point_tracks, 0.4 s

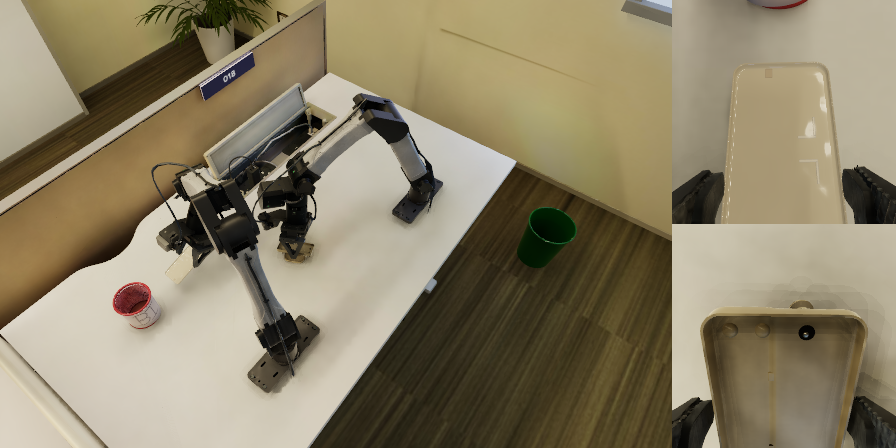R -111 65 1269, -5 86 51, 17 -50 85, 60. L -395 85 1206, -35 83 43, -78 -51 36, 54. Camera 1095, 0 -59 -81
0: (296.7, 209.8, 1.207)
1: (293.0, 255.0, 1.235)
2: (299.9, 239.6, 1.303)
10: (198.2, 218.3, 1.155)
11: (179.3, 248.6, 1.219)
12: (197.7, 263.5, 1.193)

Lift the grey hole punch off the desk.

0: (296.6, 209.7, 1.208)
1: (293.8, 252.9, 1.244)
2: (299.0, 241.2, 1.295)
10: (210.8, 226.4, 1.203)
11: (185.1, 257.2, 1.240)
12: (196.9, 269.1, 1.216)
